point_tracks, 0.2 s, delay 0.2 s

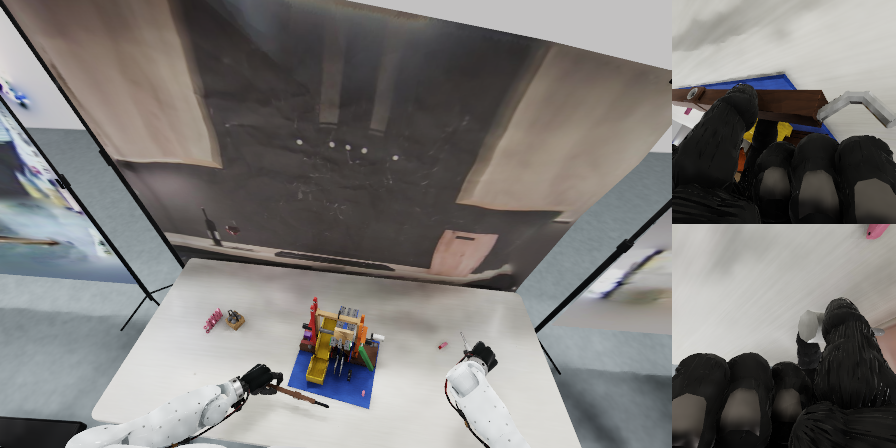R 504 477 1195, -21 -1 98, -98 5 -21, 16, tips -2 -126 182, -6 -160 180, -4 -125 121, 9 -127 111, 20 -126 101. L -205 582 1125, 75 62 23, 28 -61 74, 10, tips 8 129 181, 1 159 180, 1 125 124, 13 124 111, 23 124 101. Camera 1274, 1 -71 -71
0: (491.8, 364.4, 1.077)
1: (474.0, 349.8, 1.198)
2: (465.6, 351.1, 1.191)
3: (-0.002, -0.126, 0.182)
4: (-0.006, -0.160, 0.180)
5: (-0.004, -0.125, 0.121)
6: (0.009, -0.127, 0.111)
7: (0.020, -0.126, 0.101)
10: (250.6, 370.6, 1.097)
11: (279.9, 383.7, 1.136)
12: (276.3, 392.2, 1.113)
13: (0.008, 0.129, 0.181)
14: (0.001, 0.159, 0.180)
15: (0.001, 0.125, 0.124)
16: (0.013, 0.124, 0.111)
17: (0.023, 0.124, 0.101)

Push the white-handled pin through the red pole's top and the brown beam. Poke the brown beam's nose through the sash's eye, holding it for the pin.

0: (490.5, 360.5, 1.047)
1: (468.6, 345.8, 1.165)
2: (464.0, 346.3, 1.160)
4: (-0.007, -0.161, 0.180)
7: (0.020, -0.126, 0.100)
10: (250.6, 370.6, 1.097)
11: (279.3, 385.1, 1.132)
12: (277.0, 390.7, 1.117)
